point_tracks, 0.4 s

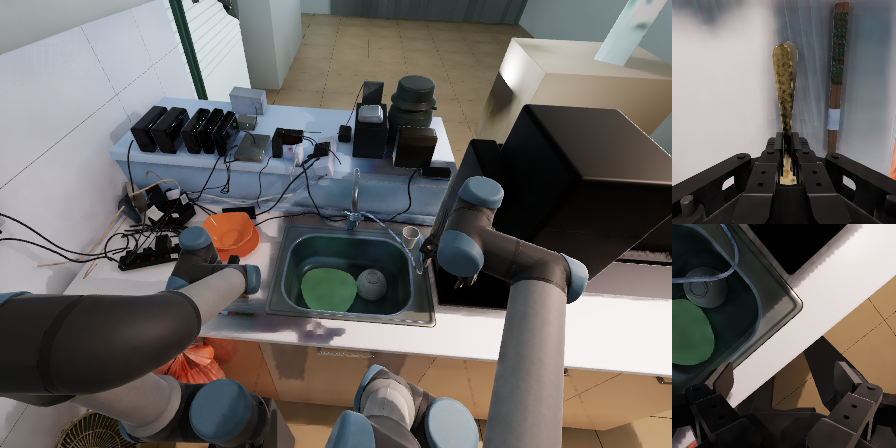R 277 130 789, -1 67 75, 70 53 -47, 85. L -386 229 1017, -2 67 74, -7 74 -67, 7. Camera 973, 2 -67 -74
0: (455.4, 245.7, 0.700)
1: (424.8, 261.8, 0.814)
2: (459.5, 286.3, 0.764)
10: (211.9, 272.2, 0.928)
11: (220.6, 295.3, 1.008)
12: (223.2, 288.2, 1.026)

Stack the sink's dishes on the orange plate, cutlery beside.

10: (213.8, 275.6, 0.943)
11: (222.6, 297.2, 1.026)
12: (224.5, 292.0, 1.039)
